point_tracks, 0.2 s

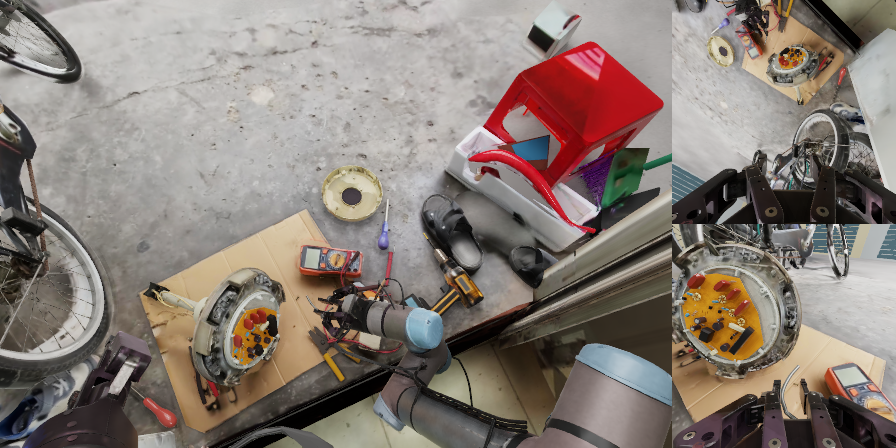R -36 212 1005, -74 0 68, 35 -86 37, 26. L -236 150 393, -42 -16 90, -53 85 -9, 57. Camera 1138, 0 -42 -91
0: (358.1, 314.2, 0.924)
1: (318.6, 315.1, 0.996)
2: (325.0, 298.4, 1.013)
10: (79.9, 456.1, 0.285)
11: (77.7, 407.3, 0.389)
12: (122.2, 339.9, 0.396)

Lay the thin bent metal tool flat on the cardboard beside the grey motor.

0: (355.1, 312.4, 0.945)
1: (318.4, 309.0, 1.022)
2: (321.2, 301.8, 1.030)
10: (79.7, 456.0, 0.285)
11: (77.5, 407.4, 0.389)
12: (122.2, 339.7, 0.396)
